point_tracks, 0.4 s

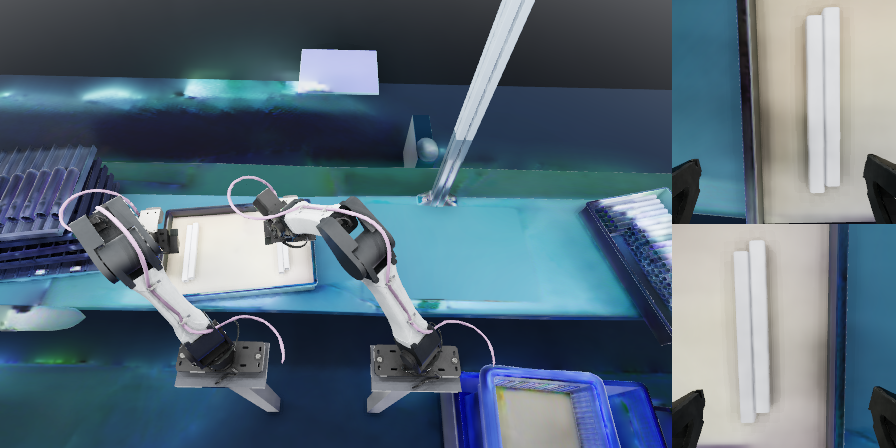R -132 25 1119, -6 12 99, 99 -9 7, 88. L -505 61 1099, -5 14 99, 99 -9 6, 89. Camera 1141, 2 -51 -86
0: (288.5, 228.1, 1.000)
1: (272.4, 234.4, 1.115)
2: (309.4, 230.9, 1.123)
10: (142.0, 241.0, 0.981)
11: (180.1, 243.3, 1.103)
12: (141.5, 246.8, 1.096)

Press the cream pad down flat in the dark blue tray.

0: (289.3, 227.9, 1.002)
1: (273.3, 234.3, 1.117)
2: (310.6, 230.9, 1.125)
10: (141.9, 241.0, 0.981)
11: (180.1, 243.2, 1.103)
12: (141.3, 246.8, 1.096)
